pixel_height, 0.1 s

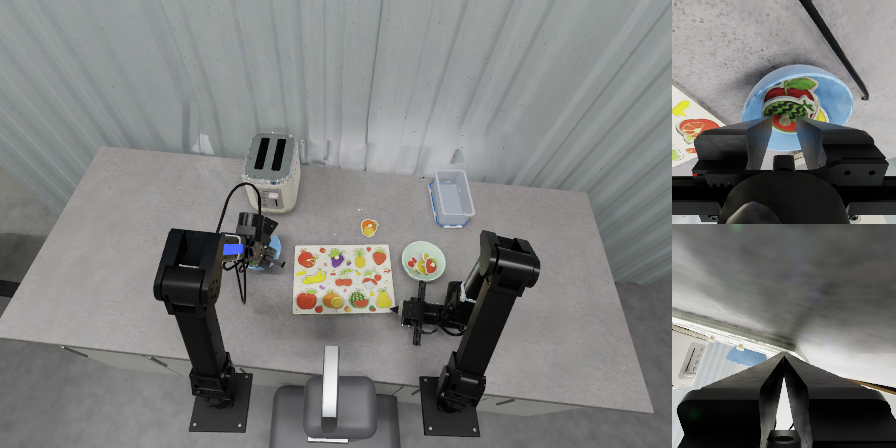R 189 1019 334, -79 54 29, -15 29 -95, 0. L -199 972 482, 1 92 39, -90 -16 40, 25. Camera 1037, 2 86 52, 100 -2 0

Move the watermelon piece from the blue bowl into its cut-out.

R397311006497501491500 L260254065500500500475
